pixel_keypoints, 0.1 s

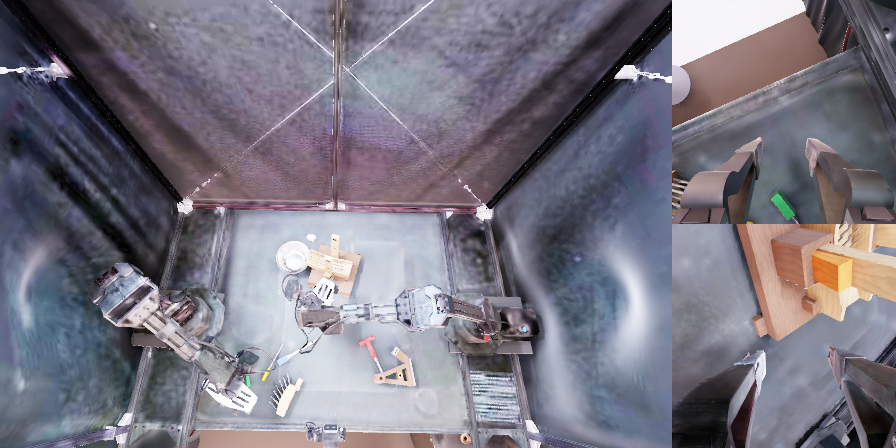R -8 223 1038, 32 -10 94, 38 -90 -22, 44. L -306 529 936, -15 69 71, -91 -38 18, 35. Camera 1142, 1 -42 -91

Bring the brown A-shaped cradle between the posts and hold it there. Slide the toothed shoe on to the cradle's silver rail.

R486619490497620489502588495 L391752500386764501404779499
